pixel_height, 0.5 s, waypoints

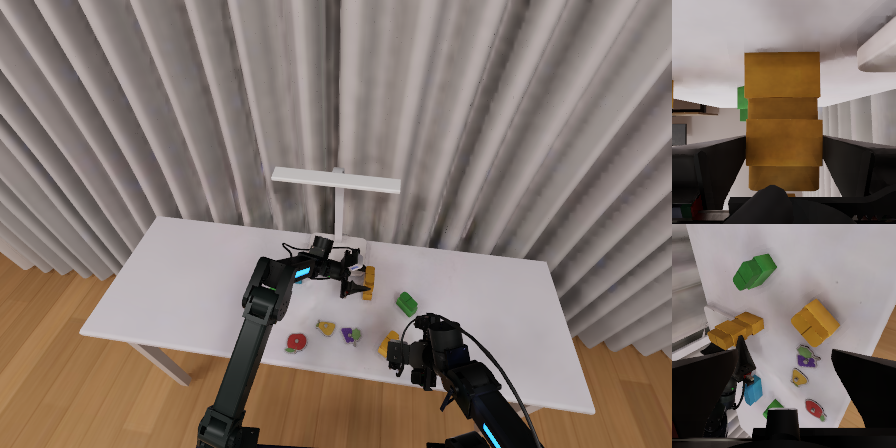R 207 814 313, -15 78 61, -9 61 -79, 80. L 106 908 547, 94 34 -10, 11 -1 99, 61. Camera 983, 0 76 65, 100 -1 0

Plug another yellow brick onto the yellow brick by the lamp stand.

R416342169500500500501 L367283059500500500459
